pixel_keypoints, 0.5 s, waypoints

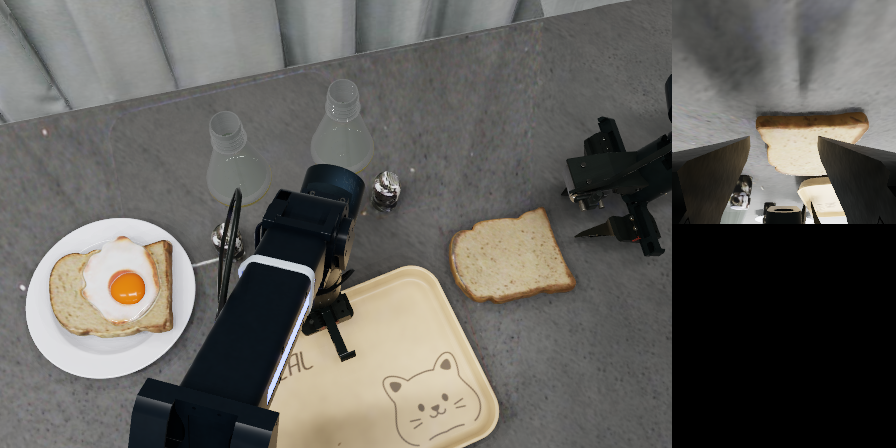R 297 -14 867, -50 40 77, 16 91 -37, 56. L -23 99 849, -1 39 92, 39 85 -35, 13. Camera 839, 0 -41 -91

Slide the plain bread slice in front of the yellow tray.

R827411503735450501764535497 L484536370482584400475558391
